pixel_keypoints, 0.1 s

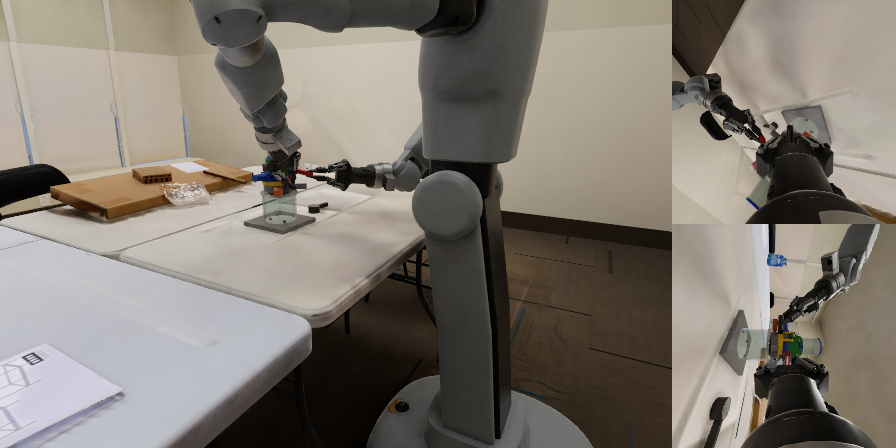R -77 -145 1260, -98 -1 -21, 9 -93 -35, 12. L -123 -105 1178, 12 52 85, -75 61 -27, 14. Camera 371, 0 -96 -29

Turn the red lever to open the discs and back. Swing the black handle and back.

R513428500473439503474413497 L445400500447451498462433503
